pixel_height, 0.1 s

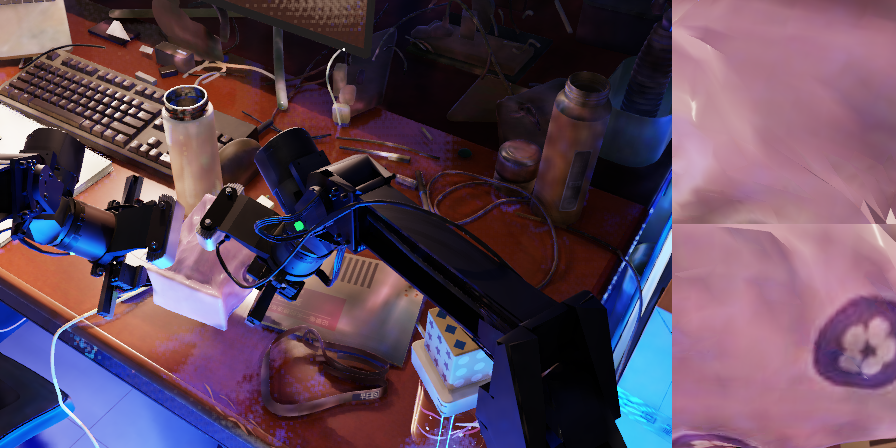R -77 635 595, -39 85 35, 41 -18 89, 0. L -190 646 633, 70 68 23, -10 42 -90, 38. Camera 719, 0 68 74, 100 0 0

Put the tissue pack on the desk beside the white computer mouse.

R231290081503503500500 L153277074497505494498
